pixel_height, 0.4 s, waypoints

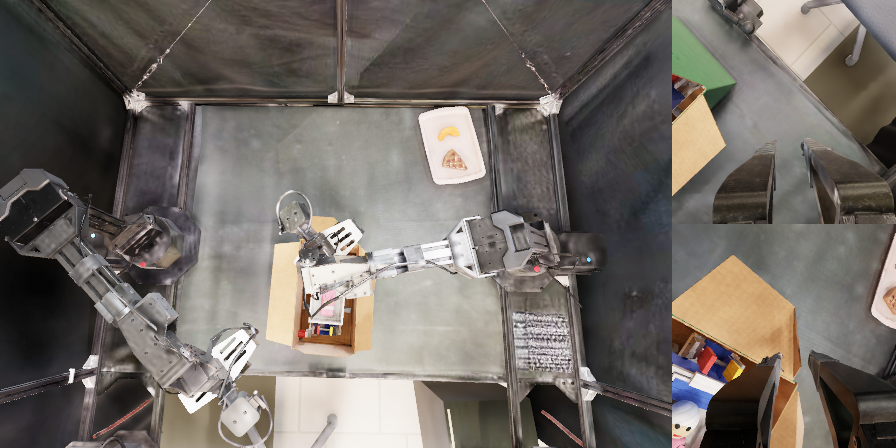R 8 801 151, 23 85 48, 75 -47 47, 17. L -186 769 -121, 19 96 -19, -70 0 -71, 18. Camera 987, -1 98 21, 100 1 0

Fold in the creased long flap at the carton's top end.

R339239218502500502501 L242368219500500500501
